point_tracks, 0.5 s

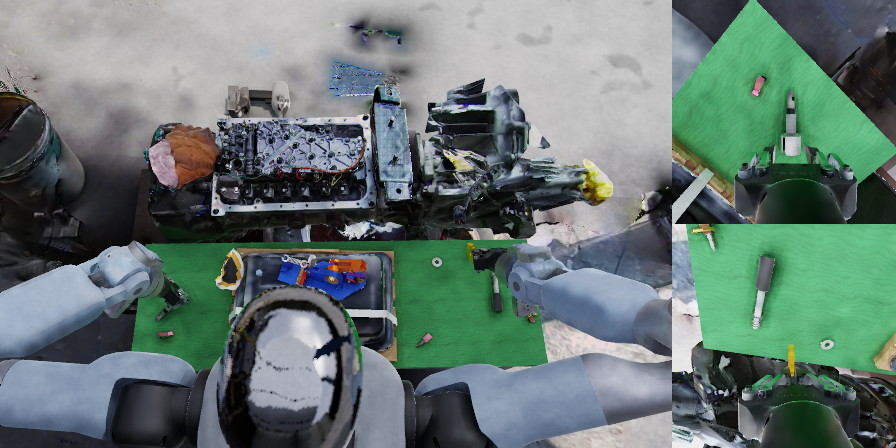R 336 67 1235, -13 -13 98, -98 20 -10, 8. L -374 172 1247, 10 27 96, -70 -67 26, 44. Camera 1726, 1 -38 -92
0: (497.2, 261.8, 1.117)
1: (480.9, 250.7, 1.237)
2: (469.9, 253.1, 1.234)
10: (161.2, 287.0, 1.132)
11: (174.0, 285.4, 1.255)
12: (190.4, 304.0, 1.239)

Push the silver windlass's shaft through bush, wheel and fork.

0: (497.3, 261.9, 1.117)
1: (479.4, 251.1, 1.236)
2: (471.5, 252.8, 1.234)
10: (160.9, 286.8, 1.134)
11: (179.3, 291.9, 1.251)
12: (184.5, 297.6, 1.246)
